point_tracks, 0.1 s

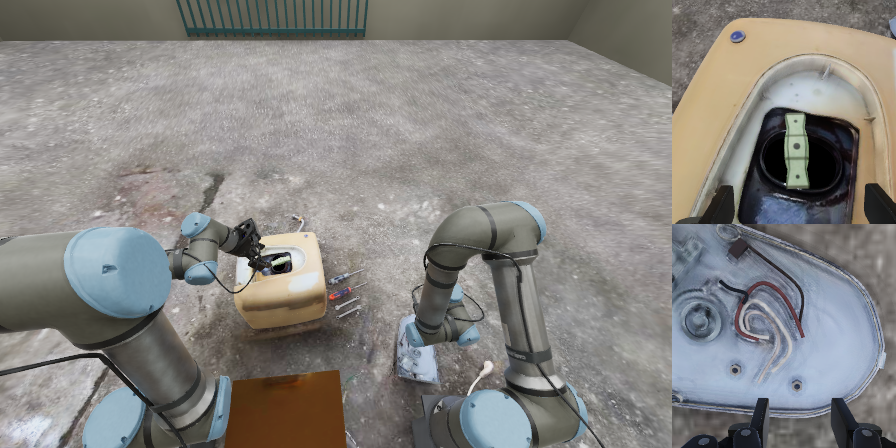R 385 432 1138, -3 66 75, -12 -75 65, 46. L -255 121 993, 47 38 80, 43 69 -58, 86. Camera 1191, 3 -66 -75
0: (435.9, 314.9, 1.047)
1: (429.8, 334.3, 1.116)
2: (424.5, 318.6, 1.159)
10: (242.5, 246.4, 0.898)
11: (271.0, 267.9, 0.962)
12: (262.9, 246.1, 1.024)

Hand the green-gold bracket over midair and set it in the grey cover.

0: (436.0, 314.9, 1.047)
1: (429.9, 334.3, 1.116)
2: (424.5, 318.6, 1.159)
10: (246.3, 247.8, 0.910)
11: (272.5, 264.6, 0.986)
12: (267.5, 251.2, 1.024)
